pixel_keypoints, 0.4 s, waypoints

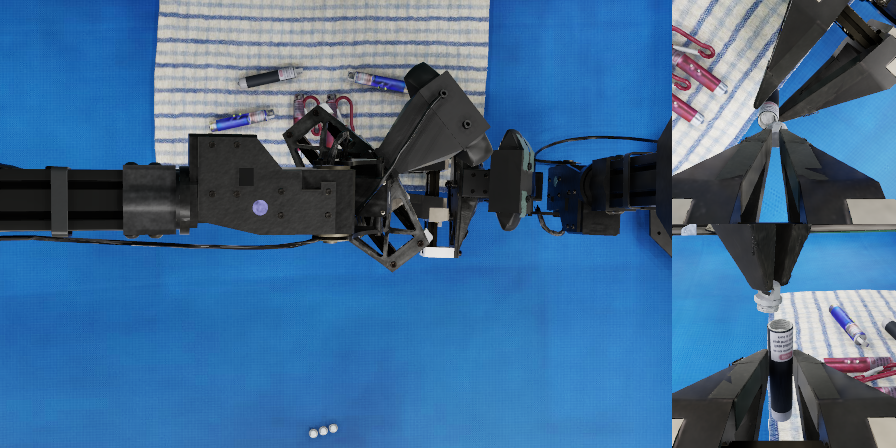R 31 -44 793, -100 -4 1, 4 -100 -1, 11. L 29 -40 739, 15 -12 98, 62 78 0, 3. Camera 860, 1 0 -100

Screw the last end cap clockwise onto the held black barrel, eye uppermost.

R645444500529451500530423500 L511453497533449497522426497
